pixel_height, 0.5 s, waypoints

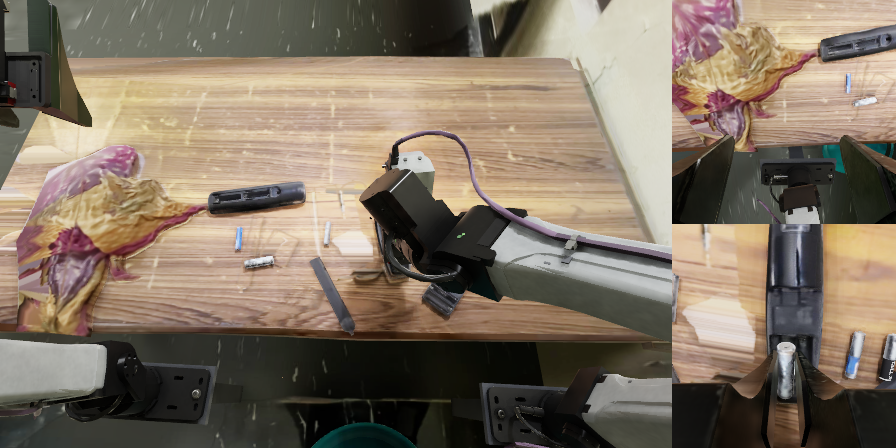R 84 548 238, -12 78 62, 99 4 13, 13. L -339 299 290, 5 89 46, 100 -3 -5, 87. Camera 594, -2 90 44, 100 2 0

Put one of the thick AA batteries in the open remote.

R392246034497500499487 L044114295
